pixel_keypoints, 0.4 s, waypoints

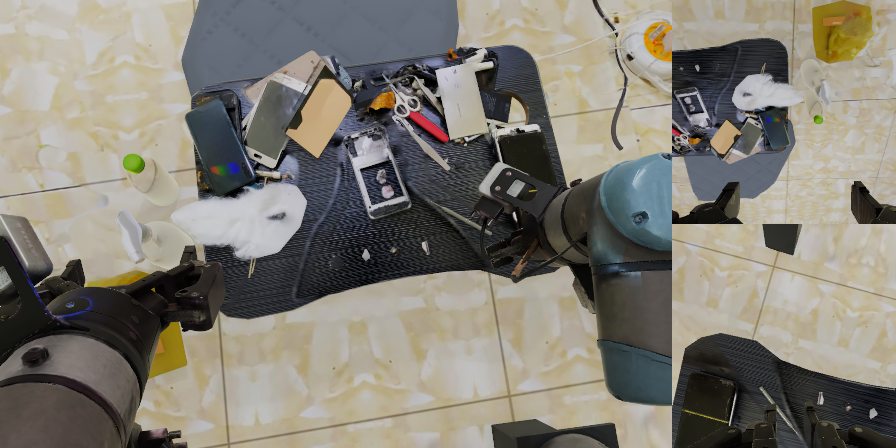R 234 26 741, -6 14 99, -92 37 -11, 25. L -169 33 480, -12 -35 93, -99 11 -9, 88. Camera 915, 6 -13 -99

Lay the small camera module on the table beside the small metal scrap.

R731512490701521491674538492 L263671500233569500368548500
